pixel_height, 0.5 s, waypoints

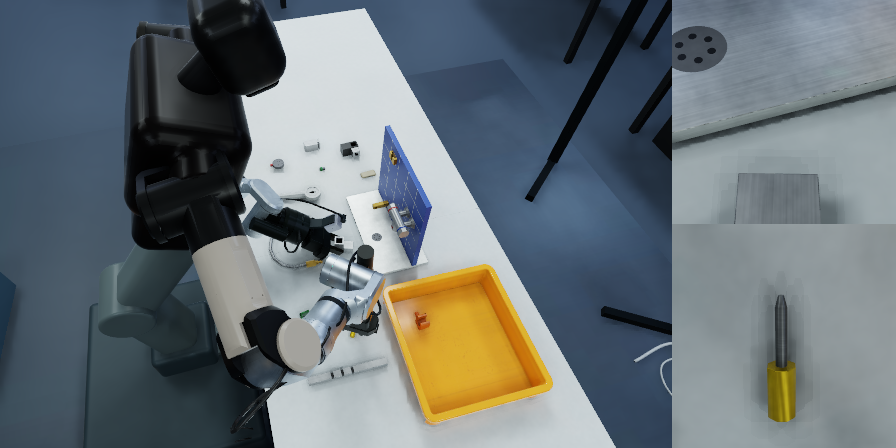R 37 1045 447, 1 100 2, 96 0 -29, 33. L 6 1097 719, 82 57 -3, -4 1 -100, 26. Camera 1114, 0 81 59, 100 0 0

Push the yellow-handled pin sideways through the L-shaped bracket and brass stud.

R353328069500500500499 L341241037500500500474
